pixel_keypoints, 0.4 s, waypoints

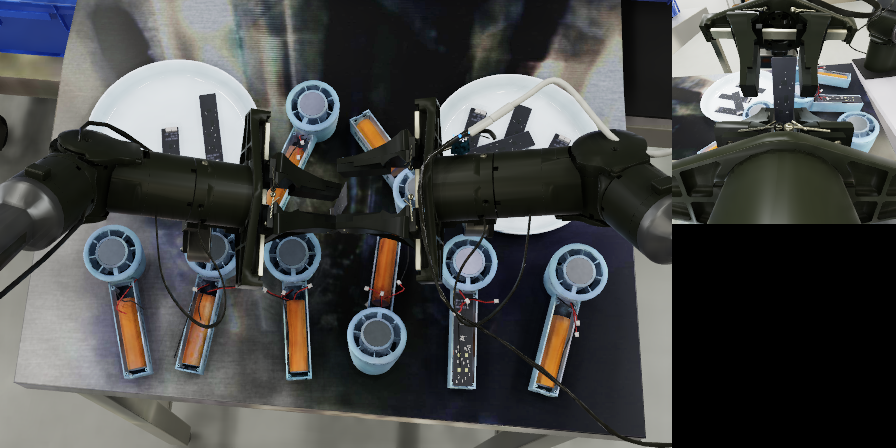R 15 -26 744, -95 5 30, 1 -97 22, 39. L -10 -16 772, 92 12 36, -3 97 -24, 19. Camera 859, 1 -35 -94

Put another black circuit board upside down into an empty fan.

R647440495512488493514412489 L365450498491503495492451494
